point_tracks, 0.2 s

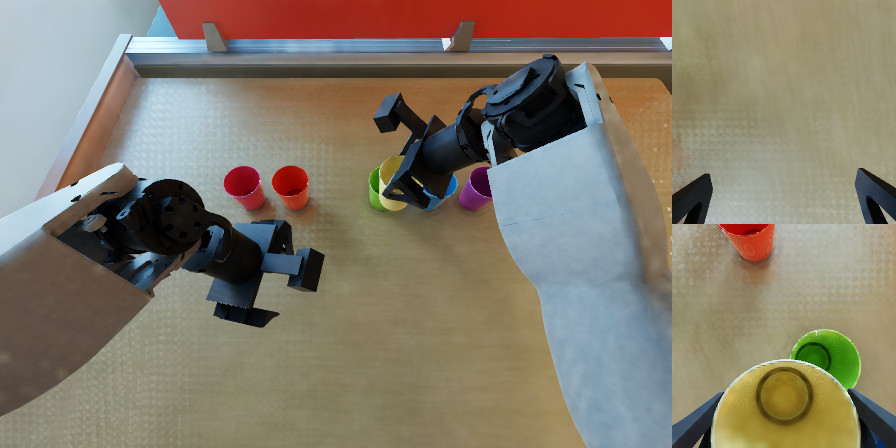R 102 -80 444, -43 15 89, 44 -82 35, 74. L -85 85 400, 34 44 83, -20 90 -39, 89. Base. Camera 549, -1 -39 -92
0: (457.8, 146.5, 0.338)
1: (386.7, 198.0, 0.428)
2: (407.3, 154.9, 0.461)
10: (224.5, 252.8, 0.300)
11: (268.6, 318.5, 0.378)
12: (289.4, 247.0, 0.421)
base: (0.000, 0.000, 0.000)

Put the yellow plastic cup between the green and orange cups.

0: (437.6, 137.7, 0.343)
1: (372.6, 187.7, 0.435)
2: (391.4, 150.0, 0.464)
10: (224.8, 252.4, 0.300)
11: (268.6, 318.7, 0.378)
12: (289.6, 246.5, 0.421)
